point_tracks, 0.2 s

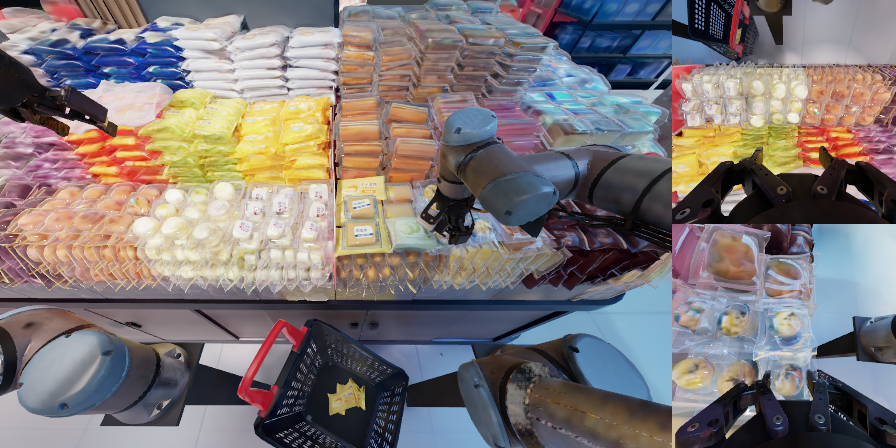R 293 21 607, 26 58 77, 10 78 -62, 58. L -476 -180 453, 0 19 98, -100 -1 0, 88. Camera 813, 0 -62 -79
0: (454.3, 202.3, 0.514)
1: (442.5, 220.6, 0.631)
2: (454.2, 244.6, 0.583)
10: (6.0, 83.8, 0.335)
11: (64.2, 131.7, 0.453)
12: (119.4, 132.0, 0.453)

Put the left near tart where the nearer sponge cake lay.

0: (454.3, 202.9, 0.516)
1: (443.7, 223.4, 0.627)
2: (453.0, 242.3, 0.589)
